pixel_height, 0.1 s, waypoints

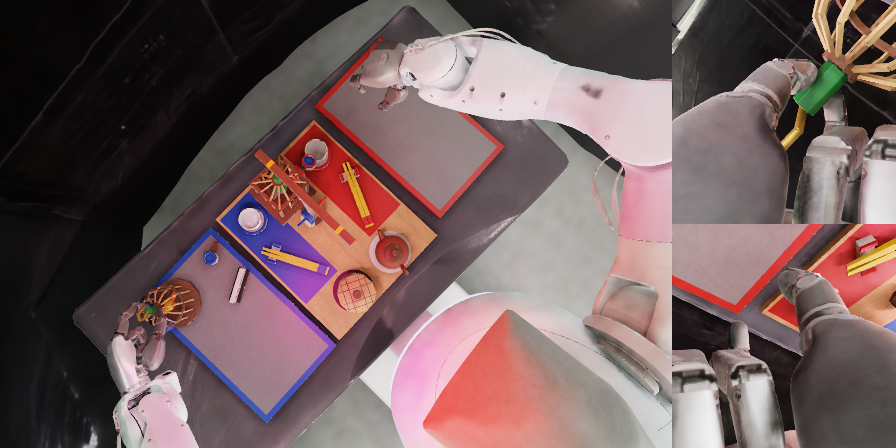R 84 859 360, -1 100 0, 73 1 -69, 42, tips -51 -68 200, -48 -120 200, -25 -78 96, -5 -80 91, 13 -87 81. L -390 855 -109, 23 56 80, -96 0 28, 15, tips -43 82 193, -43 106 194, -27 76 99, -5 79 94, 13 84 84. Camera 1010, 0 100 9, 100 0 0

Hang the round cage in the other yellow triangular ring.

R373097151500501500502t500499500i500501500 L152309156500501501485t500500500i500501500m500500500
